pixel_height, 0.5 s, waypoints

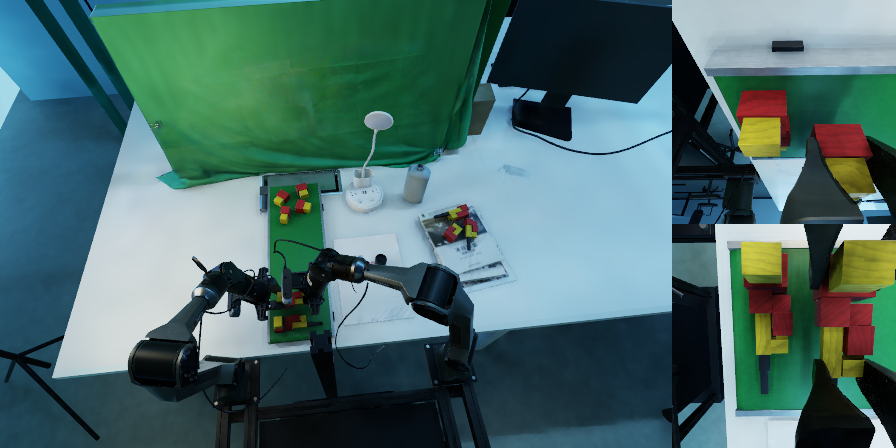R -96 959 351, -27 96 -1, -8 -2 100, 31. L -177 957 342, 49 87 5, -9 0 100, 38. Camera 1040, -1 85 53, 100 2 0

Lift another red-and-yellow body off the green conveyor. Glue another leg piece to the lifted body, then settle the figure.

R302298074501500504469 L278303070499500498462
